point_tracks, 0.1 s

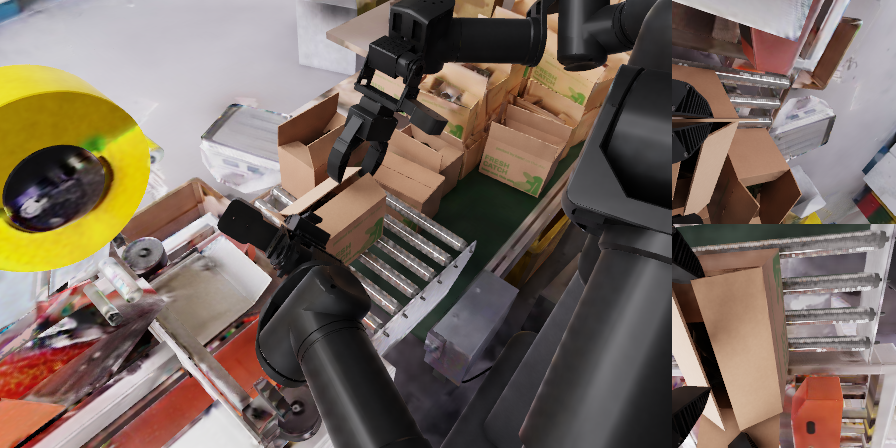R 22 -78 917, -34 84 42, -62 14 -77, 84. L -78 6 835, -20 -23 95, 55 -83 -8, 3. Camera 779, 0 -67 -74
0: (371.6, 122.5, 0.867)
1: (363.9, 180.3, 0.957)
2: (330.6, 184.2, 0.877)
10: (299.4, 246.7, 0.720)
11: (293.6, 222.2, 0.834)
12: (286.5, 233.2, 0.836)

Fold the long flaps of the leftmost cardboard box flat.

0: (367.3, 121.5, 0.852)
1: (358.8, 180.7, 0.941)
2: (325.5, 184.0, 0.861)
10: (299.1, 246.6, 0.720)
11: (293.1, 222.7, 0.834)
12: (286.8, 232.5, 0.836)
